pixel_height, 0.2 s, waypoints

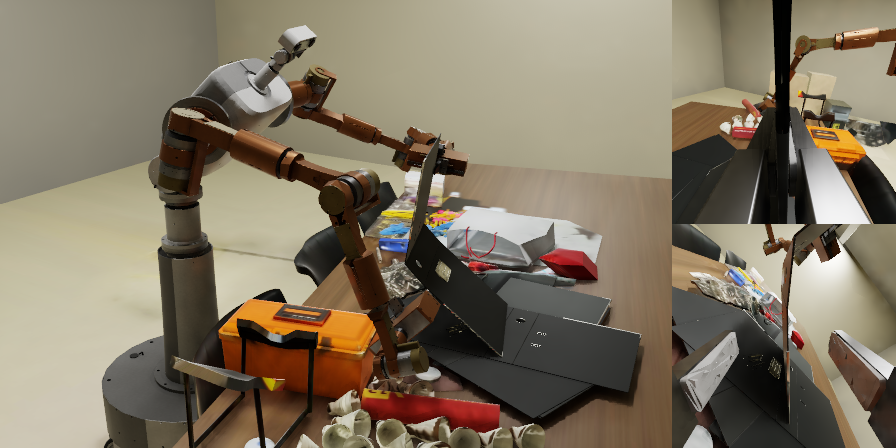R 179 714 1430, 33 0 94, 63 -74 -22, 56. L 250 496 1766, -27 0 -96, -96 -14 26, 2. Base. Camera 902, 0 34 94, 100 0 0

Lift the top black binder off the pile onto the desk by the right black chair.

R416306184500500500499 L432169411500502500498 B500500500
